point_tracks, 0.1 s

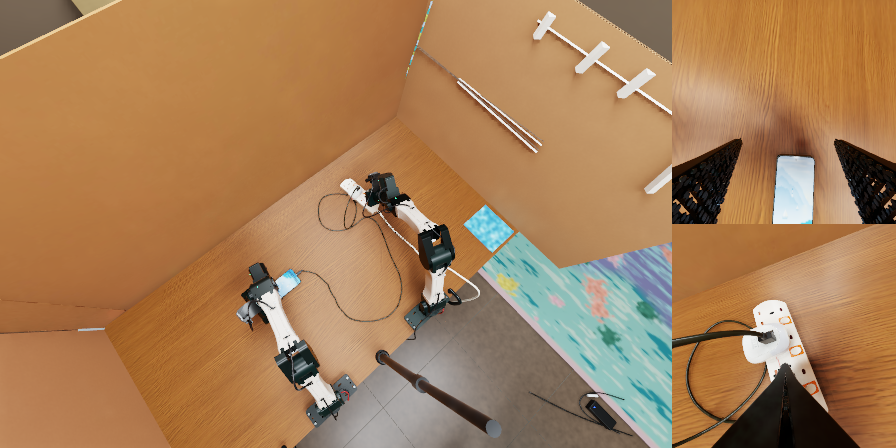R 138 -135 1332, -45 -22 87, 86 -36 35, 0. L -298 322 1140, -42 56 72, -69 -71 15, 96. Camera 1299, 1 -31 -95
0: (383.3, 197.1, 1.228)
1: (365.5, 194.0, 1.328)
2: (369.2, 192.5, 1.335)
10: (264.9, 297.4, 1.054)
11: (246.9, 298.1, 1.149)
12: (266.9, 321.4, 1.132)

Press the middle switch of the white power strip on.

0: (384.9, 197.9, 1.213)
1: (364.3, 197.6, 1.312)
2: (375.1, 190.4, 1.326)
10: (264.9, 297.4, 1.054)
11: (246.9, 298.1, 1.149)
12: (267.0, 321.4, 1.132)
